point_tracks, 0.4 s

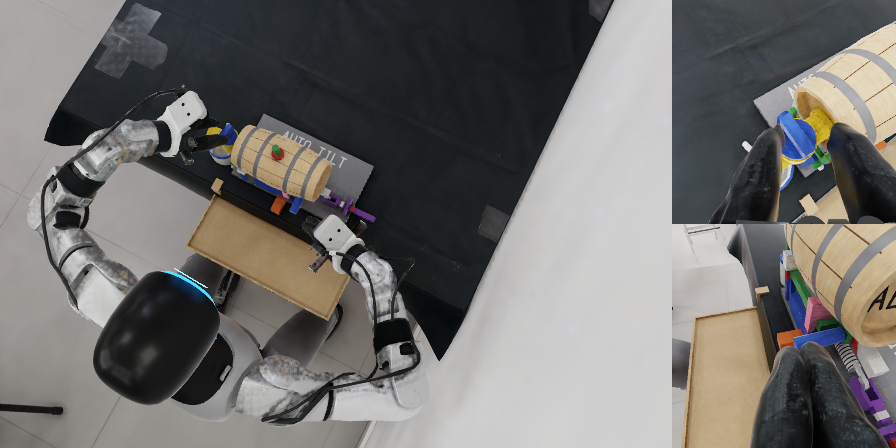R -47 1 1124, -68 -51 52, 66 -73 14, 0. L -204 -163 1100, 70 -19 68, 48 83 -26, 27. Camera 1220, 0 -19 -98
0: (356.9, 261.3, 1.061)
1: (305.9, 228.6, 1.122)
2: (313.4, 220.3, 1.125)
10: (156.5, 136.7, 1.018)
11: (224.6, 140.9, 1.094)
12: (212.7, 119.2, 1.106)

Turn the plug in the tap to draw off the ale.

0: (356.9, 261.5, 1.061)
1: (305.9, 228.8, 1.122)
2: (313.4, 220.5, 1.125)
10: (169.2, 143.5, 1.019)
11: (231.8, 134.9, 1.101)
12: (214.9, 117.9, 1.112)
